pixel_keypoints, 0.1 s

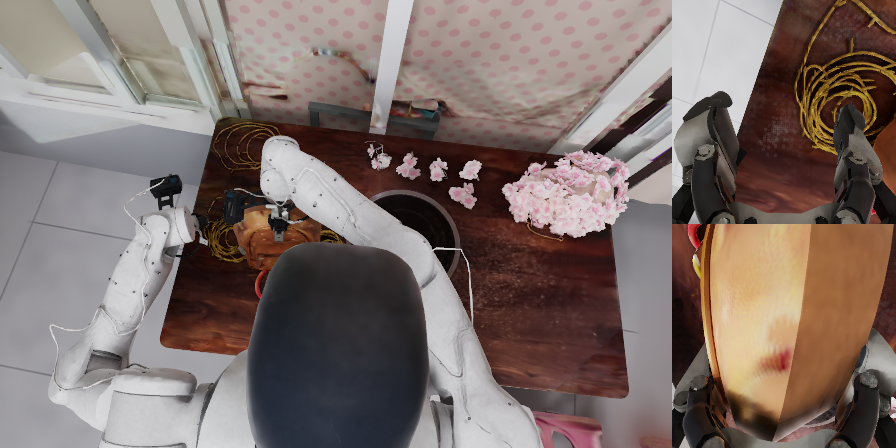R -138 -4 1122, -14 45 88, -5 -89 45, 90. L -372 1 1185, -11 -4 99, 97 -24 10, 74. Camera 1225, 1 -33 -95

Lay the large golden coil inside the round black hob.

R444456483442514492442476477 L345504500373495500340506500
